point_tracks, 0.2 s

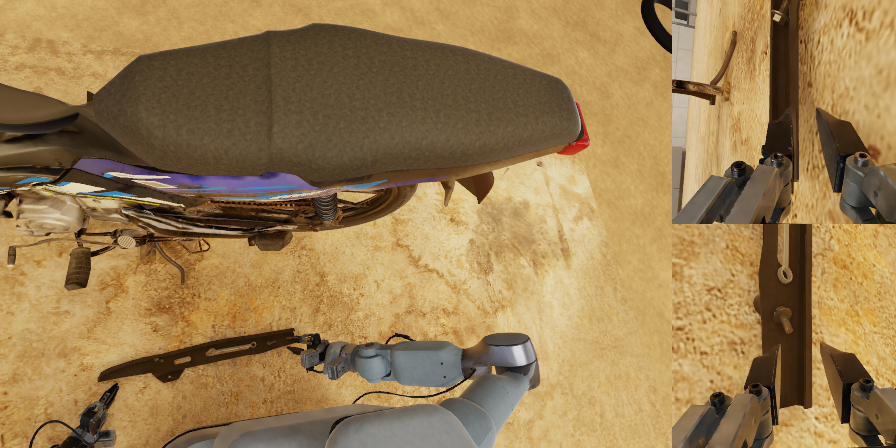R -143 365 1305, -82 -2 57, -8 -98 -16, 28. L -602 449 1164, 24 -60 76, -20 73 65, 17. Camera 1407, 33 -34 -88
0: (320.7, 350.8, 1.238)
1: (290.0, 350.6, 1.309)
2: (288.4, 335.9, 1.302)
10: (85.0, 431.1, 1.073)
11: (116.3, 391.6, 1.176)
12: (114.5, 385.1, 1.152)

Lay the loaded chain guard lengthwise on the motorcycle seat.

0: (325.5, 357.2, 1.251)
1: (293.6, 352.1, 1.320)
2: (292.9, 338.5, 1.306)
10: (85.0, 431.2, 1.073)
11: (116.2, 391.6, 1.176)
12: (114.4, 385.2, 1.152)
